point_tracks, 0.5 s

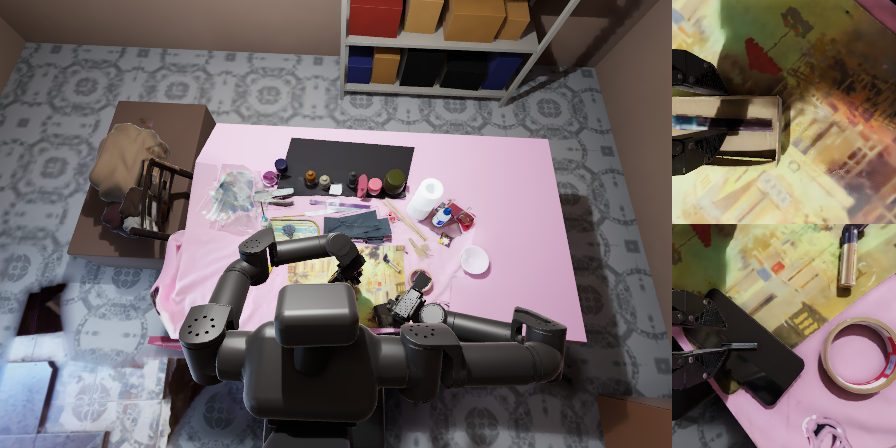R 224 325 1187, -1 33 94, 80 57 -19, 23. L 49 216 1275, 0 33 94, -70 -68 23, 41. Camera 1295, 0 -33 -94
0: (403.4, 309.4, 1.073)
1: (391.8, 308.3, 1.191)
2: (401.5, 315.5, 1.183)
10: (349.8, 272.9, 1.162)
11: (343.1, 272.9, 1.282)
12: (353.8, 283.9, 1.268)

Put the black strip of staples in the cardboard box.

0: (402.0, 310.4, 1.105)
1: (391.0, 309.5, 1.222)
2: (400.5, 316.4, 1.214)
10: (351.1, 274.6, 1.157)
11: (346.6, 277.0, 1.274)
12: (352.8, 283.3, 1.266)
